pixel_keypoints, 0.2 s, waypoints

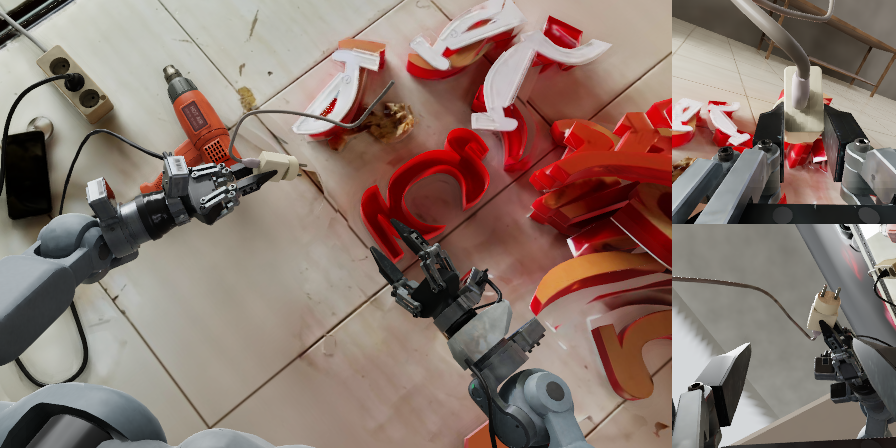R 68 19 1130, -64 -73 23, -36 55 75, 69. L -98 -79 1185, 92 -38 4, 33 73 -61, 21. Camera 1451, 0 -27 -96

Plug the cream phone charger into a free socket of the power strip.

R613629498568503496540559499 L324448515398398547392388535
